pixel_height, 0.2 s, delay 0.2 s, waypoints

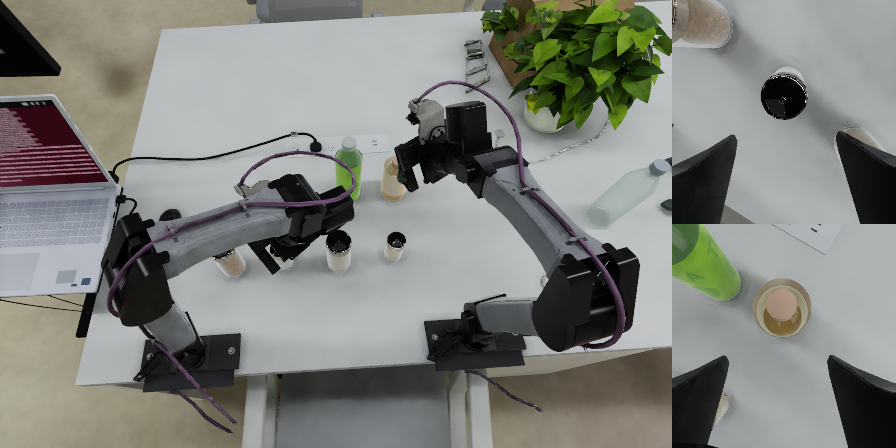R 167 681 500, -42 66 63, 83 0 55, 87. L -118 729 326, -38 86 33, 71 5 70, 86. Camera 853, -1 88 47, 100 2 0

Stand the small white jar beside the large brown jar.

R416168171500501500499 L287248133502499496501
